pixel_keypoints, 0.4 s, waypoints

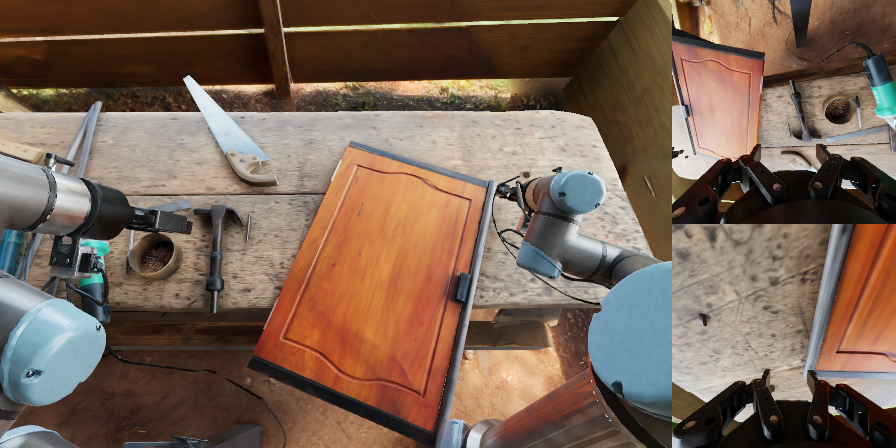R 465 -67 862, 18 -4 98, -93 -32 16, 62. L -293 4 578, 23 15 96, -97 -8 24, 88. Camera 814, 0 -44 -90

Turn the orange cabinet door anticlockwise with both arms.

R697459500696470499660453501 L384533781405558720443569692
